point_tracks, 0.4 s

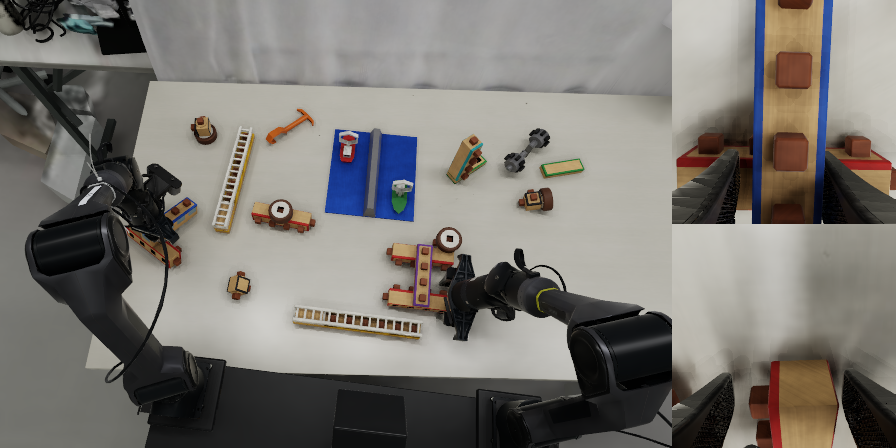R 223 157 950, -26 26 93, -14 94 -30, 61. L -378 14 971, -7 44 90, 80 56 -22, 44. Camera 950, 2 -39 -92
0: (477.3, 293.8, 0.838)
1: (446.5, 281.3, 0.962)
2: (443.9, 320.9, 0.937)
10: (137.1, 203.1, 0.864)
11: (166.3, 239.2, 0.965)
12: (144.6, 221.9, 0.978)

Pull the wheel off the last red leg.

0: (486.6, 290.8, 0.810)
1: (453.5, 278.4, 0.934)
2: (451.1, 319.9, 0.909)
10: (134.9, 194.0, 0.836)
11: (165.6, 232.3, 0.936)
12: (142.7, 215.0, 0.950)
